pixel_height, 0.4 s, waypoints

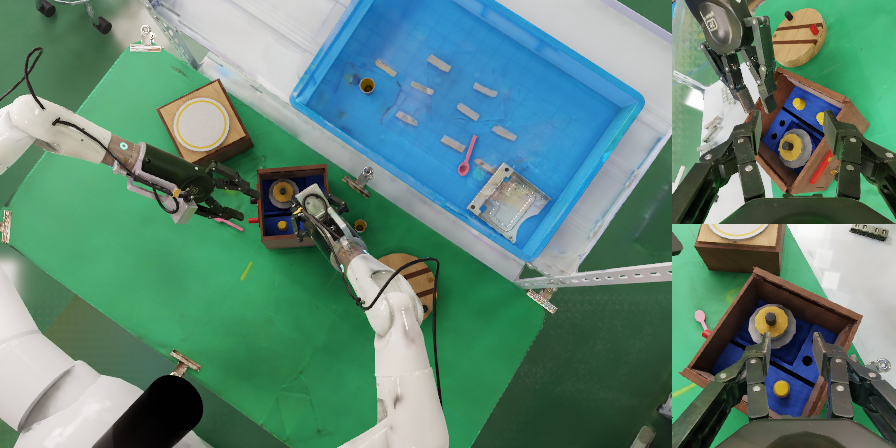R -68 1355 274, -39 72 58, 84 1 55, 40. L -178 1301 251, 79 55 -25, -58 57 -58, 58. Camera 1539, 0 99 16, 100 0 0

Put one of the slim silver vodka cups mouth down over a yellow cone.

R347218185498506499508 L264211254481487476492
